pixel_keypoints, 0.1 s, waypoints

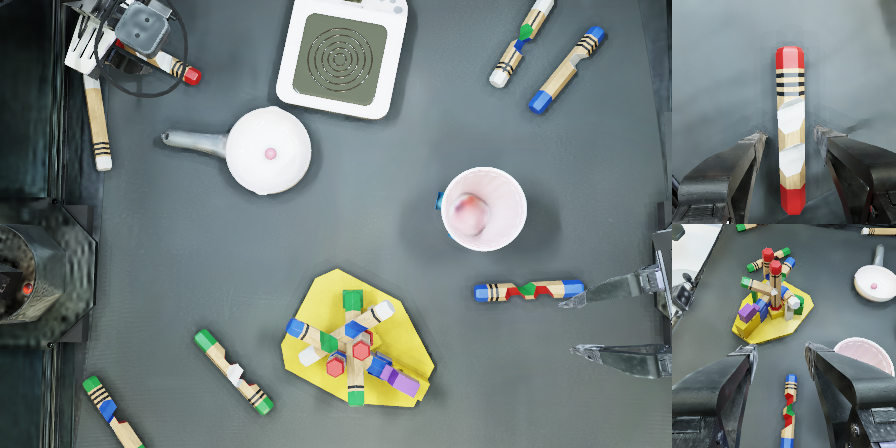R 224 95 587, -81 18 56, -17 -98 7, 35. L -255 -237 875, 36 22 91, -46 89 -3, 37. Camera 863, -6 -7 -100

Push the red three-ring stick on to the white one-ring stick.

R874632500747701500733606501 L258180504308276504329219504
